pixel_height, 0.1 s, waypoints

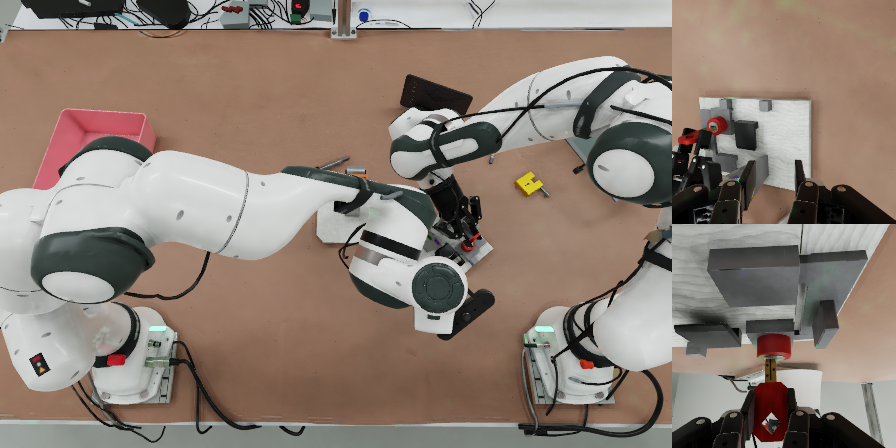R 339 948 320, 55 48 -68, 78 -1 62, 30. L 215 867 205, 22 94 26, -75 34 -57, 36. Camera 1036, 0 93 36, 100 0 0

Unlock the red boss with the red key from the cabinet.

R474239090501498500470 L434277168499500500499
